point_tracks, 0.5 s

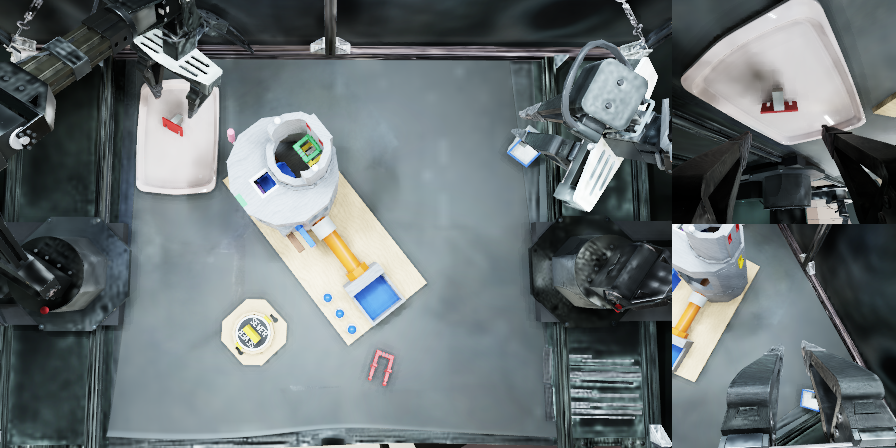R 220 -116 516, -58 -32 75, 42 -90 -6, 15. L -289 -218 794, -26 48 83, 86 51 -2, 61. Camera 846, 2 -10 -99
0: (636.8, 143.8, 0.426)
1: (518.3, 138.3, 0.517)
2: (531.6, 111.1, 0.515)
10: (171.6, 47.7, 0.694)
11: (193.9, 113.7, 0.793)
12: (155.5, 90.9, 0.795)

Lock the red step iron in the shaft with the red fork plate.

0: (636.8, 143.8, 0.426)
1: (518.1, 138.8, 0.517)
2: (531.8, 110.7, 0.515)
10: (169.9, 53.7, 0.710)
11: (191.7, 118.7, 0.807)
12: (152.7, 97.0, 0.808)
